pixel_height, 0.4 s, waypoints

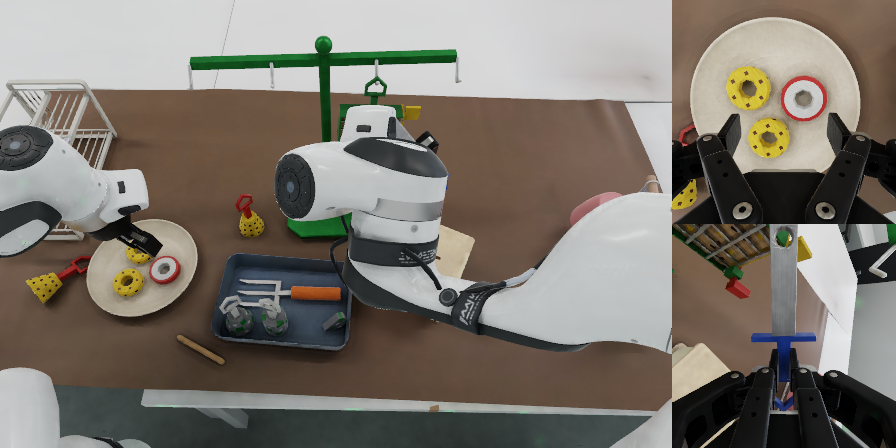R 143 577 474, 55 60 58, 60 -77 22, 12. L -382 738 410, 0 99 16, 89 8 -45, 74. Camera 856, 0 85 52, 100 0 0

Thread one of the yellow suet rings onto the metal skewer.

R406162281526502504488 L117266088484510500501
